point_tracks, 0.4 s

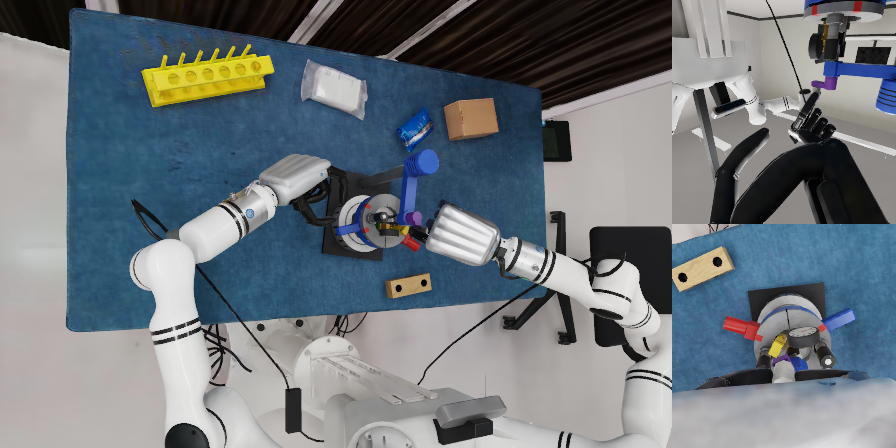R 159 13 848, -42 6 91, -88 -26 -39, 16, tips -10 99 114, -28 113 143, -26 72 85, -38 80 64, -56 81 57. L 2 -23 783, 77 55 32, 47 -83 29, 27, tips 24 96 112, 48 124 136, 41 79 83, 54 82 67, 68 86 54. Camera 967, 42 -6 -91
0: (469.8, 227.8, 0.739)
1: (432.6, 233.9, 0.855)
2: (416.5, 228.9, 0.840)
3: (-0.010, 0.099, 0.114)
4: (-0.028, 0.113, 0.143)
5: (-0.026, 0.072, 0.085)
6: (-0.038, 0.080, 0.064)
7: (-0.056, 0.081, 0.057)
10: (278.6, 167.8, 0.745)
11: (343.8, 198.6, 0.790)
12: (330.3, 222.0, 0.776)
13: (0.024, 0.096, 0.112)
14: (0.048, 0.124, 0.136)
15: (0.041, 0.079, 0.083)
16: (0.054, 0.082, 0.067)
17: (0.068, 0.086, 0.054)

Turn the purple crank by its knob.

0: (462.0, 226.9, 0.732)
1: (421.9, 232.2, 0.845)
2: (412.8, 229.4, 0.837)
10: (278.7, 167.6, 0.745)
11: (344.8, 196.8, 0.791)
12: (329.3, 223.7, 0.775)
14: (0.048, 0.123, 0.136)
